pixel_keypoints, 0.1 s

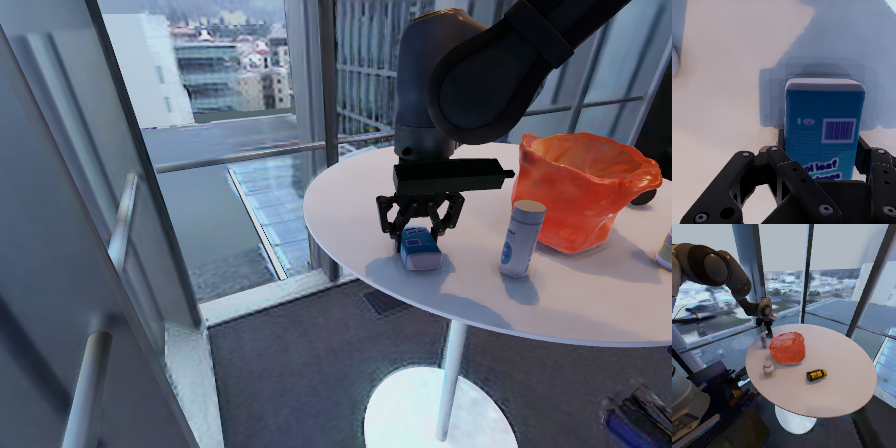R 141 38 570, 4 87 49, -100 6 -2, 60. Camera 333, -4 -87 -49

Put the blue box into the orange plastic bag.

R591423474595520476573522477
